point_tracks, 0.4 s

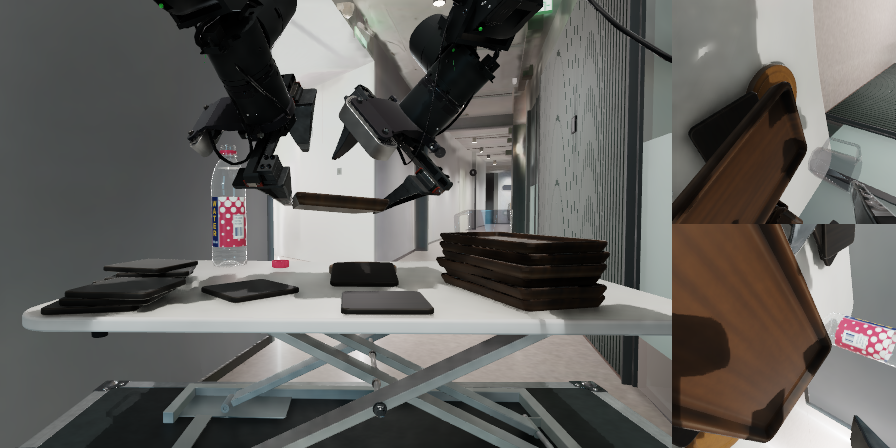R 32 -57 549, -63 64 43, -56 -76 33, 88. L -52 -68 537, 24 59 77, 19 -81 56, 88. Camera 107, 0 -100 -4
0: (427.9, 109.1, 0.497)
1: (385.3, 211.3, 0.531)
2: (337.4, 150.4, 0.567)
10: (259.1, 91.7, 0.445)
11: (305.1, 140.7, 0.568)
12: (284.3, 203.7, 0.507)

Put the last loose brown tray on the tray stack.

0: (503.1, 92.0, 0.492)
1: (458.0, 197.8, 0.519)
2: (403.4, 139.5, 0.560)
10: (342.2, 87.0, 0.436)
11: (409.0, 117.9, 0.535)
12: (387.4, 191.8, 0.498)
